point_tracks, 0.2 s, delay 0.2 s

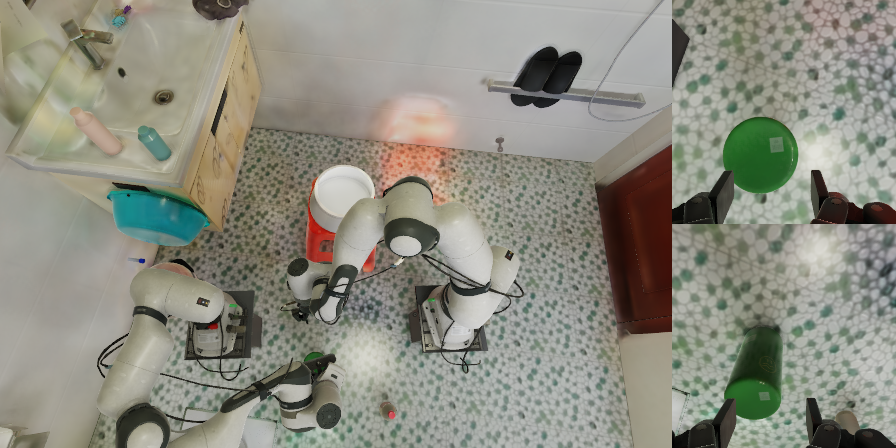R -83 361 1320, 10 65 75, 96 -26 10, 55. L -54 540 1291, -10 4 99, 96 -26 11, 59. Camera 1727, 0 -37 -93
0: (309.4, 303.6, 1.230)
1: (304.7, 321.6, 1.316)
2: (323.7, 315.9, 1.324)
10: (323.4, 382.3, 1.172)
11: (331.6, 365.9, 1.295)
12: (311.1, 372.3, 1.287)

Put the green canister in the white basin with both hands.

0: (306.8, 312.8, 1.259)
1: (302.6, 330.8, 1.342)
2: (321.4, 324.9, 1.350)
10: (322.7, 392.3, 1.196)
11: (330.9, 375.4, 1.319)
12: (310.7, 382.0, 1.310)
